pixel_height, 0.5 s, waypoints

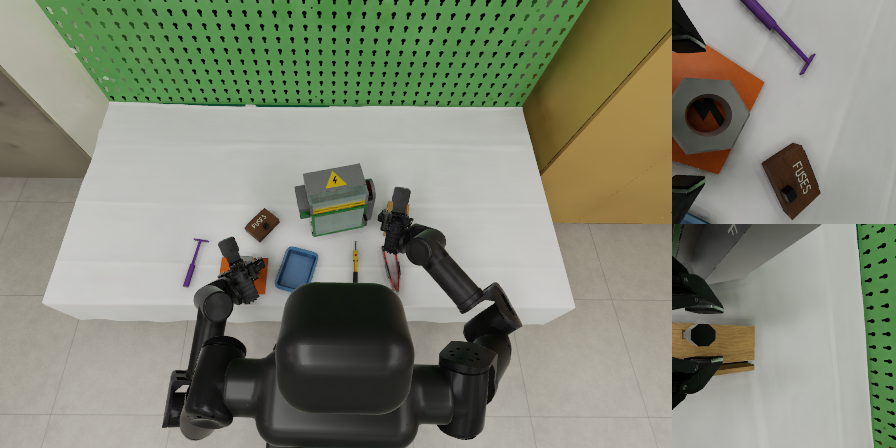R 209 1137 578, 13 72 68, 98 -1 -18, 39. L -294 1174 399, -26 81 52, 90 1 44, 104. Camera 1269, 1 90 43, 100 -1 0

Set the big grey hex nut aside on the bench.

R385236153503496500506 L245270034499497499501
